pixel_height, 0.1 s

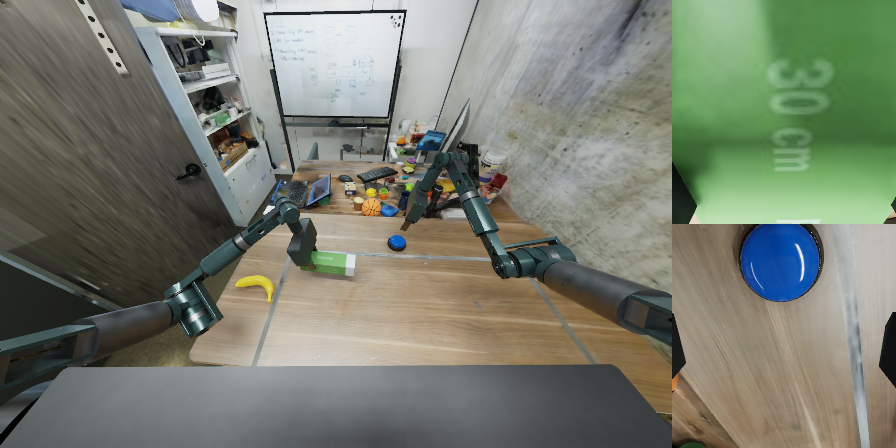R 289 555 577, -13 99 6, -35 1 -94, 80. L -91 613 420, 24 97 -3, 13 0 99, 53. Base. Camera 721, -1 70 71, 100 1 0

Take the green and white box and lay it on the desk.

R394224168502497501500 L314260108500500500459 B500500499
